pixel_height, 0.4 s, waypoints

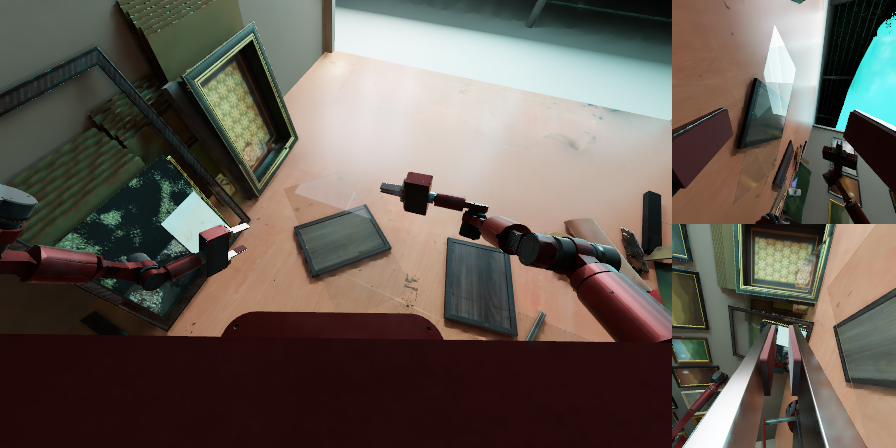R 174 692 618, -90 18 41, 21 98 5, 10. L -304 802 485, 58 41 70, 26 -91 32, 92. Base. Camera 1038, 1 83 56, 100 -1 0

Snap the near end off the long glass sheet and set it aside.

R381189334498498507498 L244241215501500498501 B500500500
